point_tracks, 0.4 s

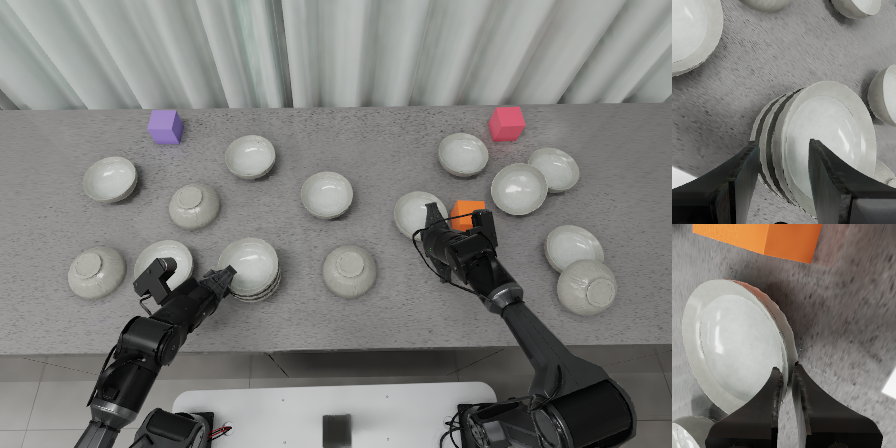R 195 31 875, -7 -7 99, 24 97 9, 7. L -219 109 777, 15 -26 95, 72 -63 -28, 33. Camera 850, 0 -44 -90
0: (447.3, 245.9, 0.756)
1: (426.9, 232.5, 0.874)
2: (429.6, 244.9, 0.876)
10: (187.9, 311.2, 0.663)
11: (228.6, 273.5, 0.770)
12: (210.5, 290.3, 0.785)

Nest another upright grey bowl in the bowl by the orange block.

0: (448.1, 246.5, 0.759)
1: (429.3, 234.6, 0.878)
2: (431.4, 243.7, 0.880)
10: (190.6, 308.5, 0.673)
11: (230.0, 272.0, 0.781)
12: (212.3, 288.4, 0.795)
